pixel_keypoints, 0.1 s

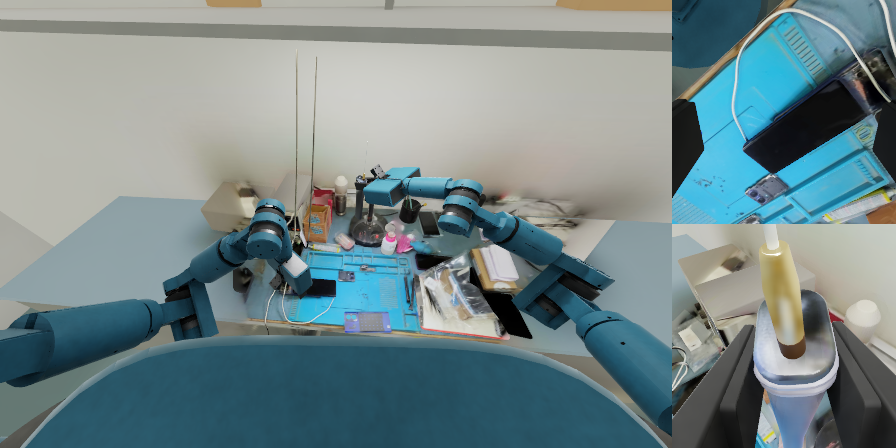R 79 -122 694, -65 -18 74, 69 -54 48, 23. L -123 178 661, 1 68 74, -72 -51 48, 72. Base. Head 0 48. Camera 782, -1 -68 -74

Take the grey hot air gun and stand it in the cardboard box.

R559443500522444503529436497 L451557501447576503469608497 B499509505
